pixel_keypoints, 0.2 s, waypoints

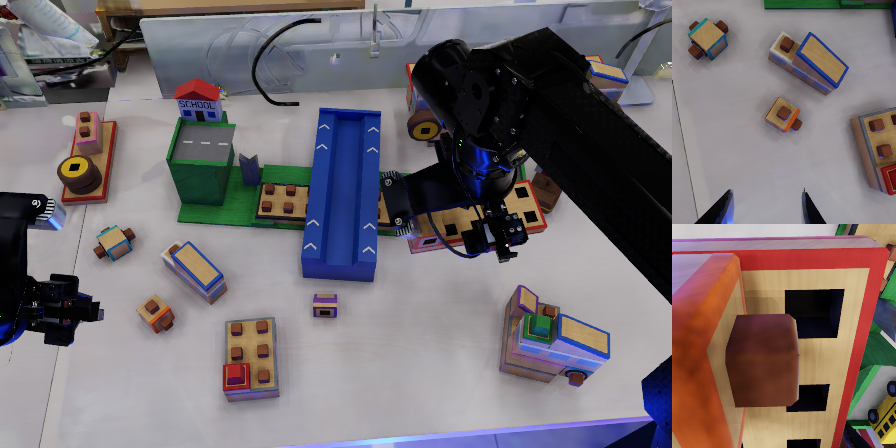R 157 -13 655, 13 40 91, -19 -89 41, 63. L -272 78 581, 19 4 98, 98 7 -19, 33. Camera 710, 1 -56 -83

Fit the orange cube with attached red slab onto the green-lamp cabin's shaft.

R643439427629511472615458434 L192589509298612501255621498
